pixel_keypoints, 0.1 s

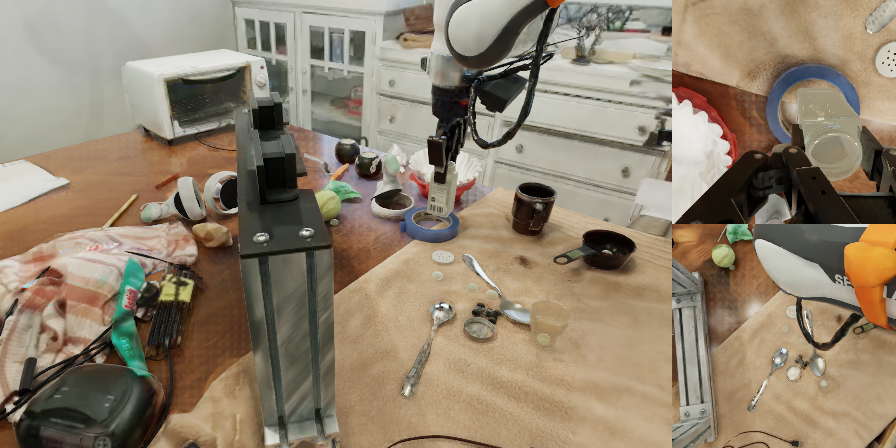R 202 -95 825, 3 84 54, -54 47 -70, 42. Camera 474, 0 -86 -51

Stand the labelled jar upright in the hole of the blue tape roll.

R612334515606424494602431528
